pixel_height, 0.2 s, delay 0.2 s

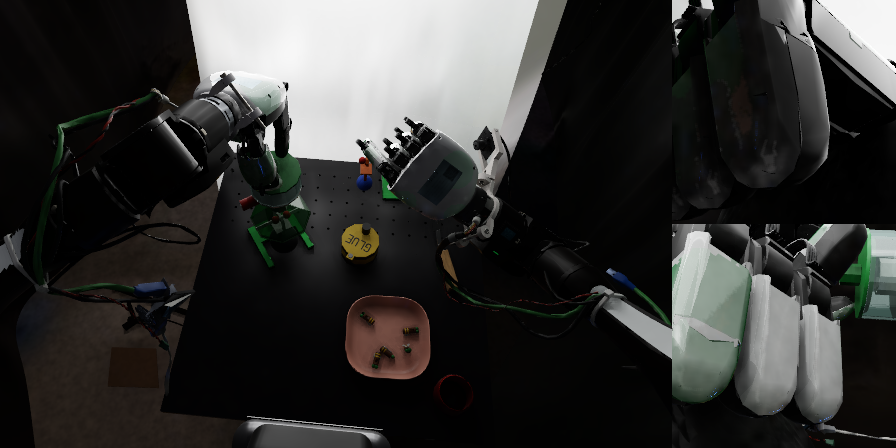R 64 503 405, -75 53 40, 56 83 -5, 31, tips 38 100 70, 40 44 75, 24 75 5, 40 72 -8, 55 71 -20. L -73 490 378, 50 87 -6, 15 -2 99, 33, tips 18 -101 81, 17 -42 83, 14 -73 18, 31 -74 7, 48 -74 -3. Camera 740, 1 86 51, 100 -1 0

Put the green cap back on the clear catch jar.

R403152242500500500505t500500500i500500500 L269157265500500500506t500500500
